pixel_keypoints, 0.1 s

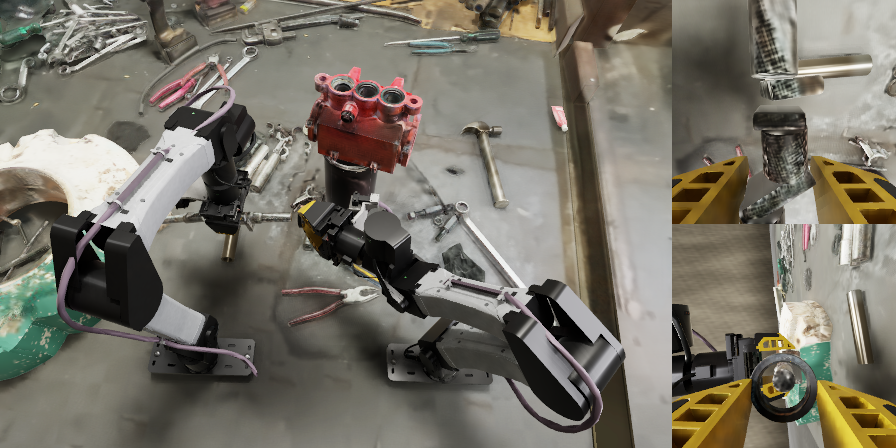R -54 -9 775, -80 -42 42, 10 60 79, 39. L -203 -14 803, -7 50 86, 11 -86 50, 39. Camera 854, 0 -51 -86

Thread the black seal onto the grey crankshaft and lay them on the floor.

R519536504466489525468499485 L386435500398482488395496512
